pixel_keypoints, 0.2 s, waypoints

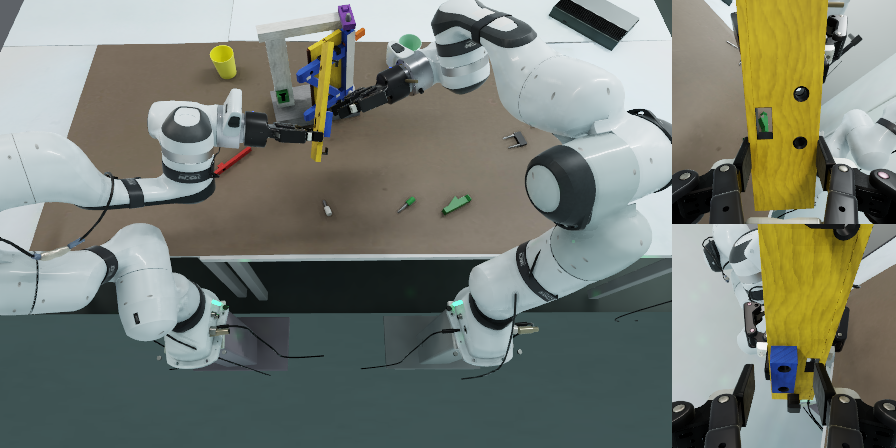R 8 -254 880, -88 46 -10, -29 -36 89, 45. L -45 -203 897, 96 3 27, 24 35 -90, 52. Camera 1034, 0 -40 -92

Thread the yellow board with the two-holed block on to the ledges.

R545305500503341497494335504 L428361498482370520480367480
